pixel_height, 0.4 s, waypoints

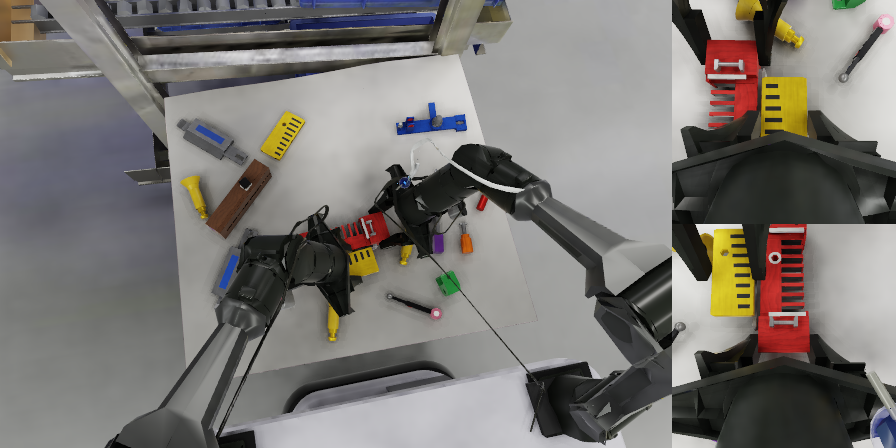R 86 729 201, -52 84 -16, -28 1 96, 50. L 27 705 129, 44 89 13, 30 -1 -95, 43. Camera 750, 1 96 27, 100 -1 0

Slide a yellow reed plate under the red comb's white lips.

R382227022500500500458 L350261050501500499457
